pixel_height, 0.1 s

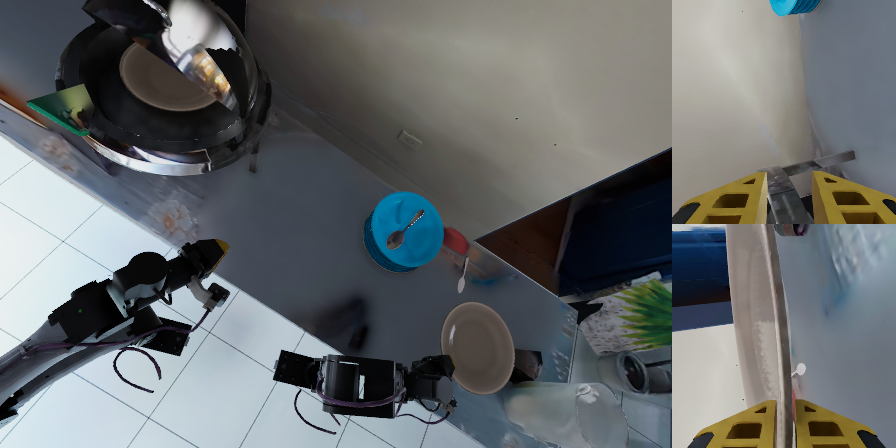R 586 871 -17, 89 33 33, -31 95 -11, 4. L -43 709 206, 74 32 60, -24 95 -21, 18. Camera 988, 26 89 37, 96 -28 0

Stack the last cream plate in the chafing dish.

R442354122500492502496 L223251279500500500538
